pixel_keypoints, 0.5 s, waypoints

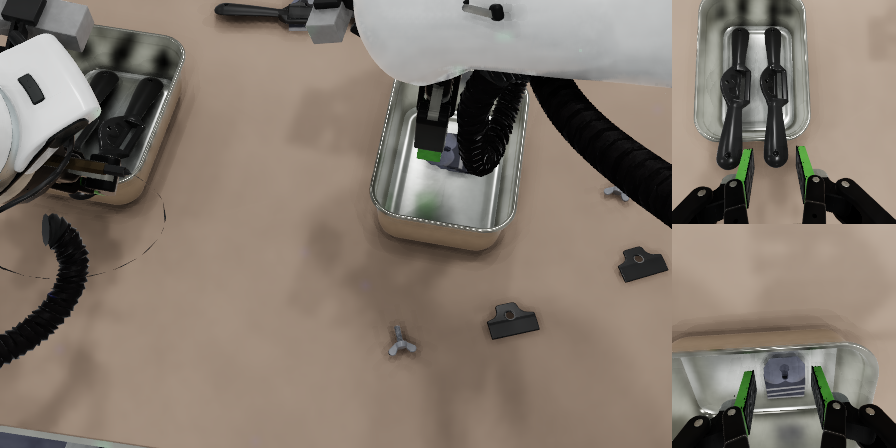R 95 -93 907, 0 55 84, 20 -82 54, 54. L -230 -41 814, 8 9 99, 98 17 -10, 44. Camera 752, 0 -54 -84

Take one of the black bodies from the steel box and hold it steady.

R606260531588430527600339528 L194403531285444526214425527
